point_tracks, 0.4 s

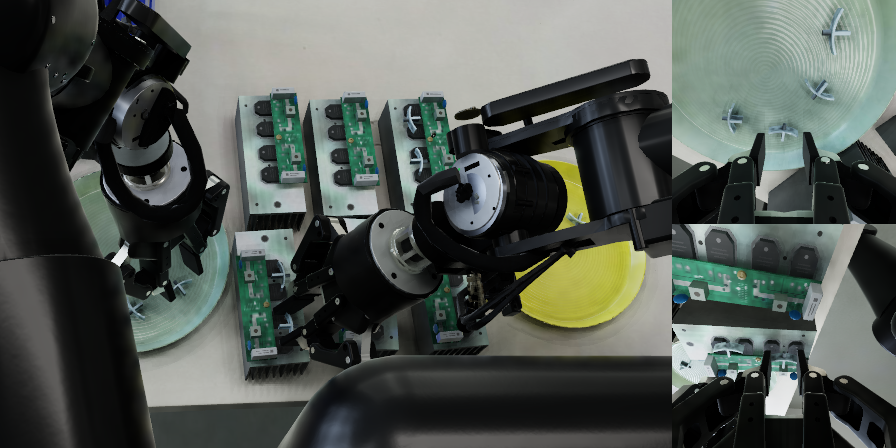R -38 87 812, -57 41 72, 21 91 -36, 26. L -146 48 855, 1 54 84, 65 -64 41, 34. Camera 850, 17 -40 -90
0: (374.0, 272.3, 0.726)
1: (287.8, 298.5, 0.820)
2: (297.7, 347.8, 0.804)
10: (156.6, 202.8, 0.754)
11: (199.4, 256.9, 0.866)
12: (157.4, 295.1, 0.844)

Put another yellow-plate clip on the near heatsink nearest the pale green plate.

0: (372.7, 274.8, 0.731)
1: (289.9, 314.0, 0.821)
2: (294.2, 335.5, 0.814)
10: (158.2, 212.5, 0.768)
11: (198.7, 266.8, 0.878)
12: (160.9, 301.5, 0.858)
